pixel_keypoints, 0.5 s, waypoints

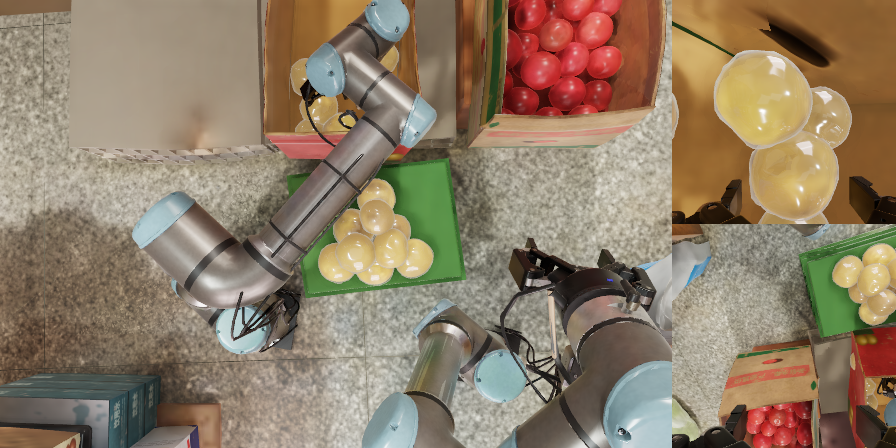R 294 34 667, 16 -39 91, -98 -15 11, 87. L -22 -274 1134, -36 22 91, -87 26 -41, 87. Camera 1205, -9 -7 -99

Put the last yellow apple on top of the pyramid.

R754612500772549500683530500 L501290537460334534505321534
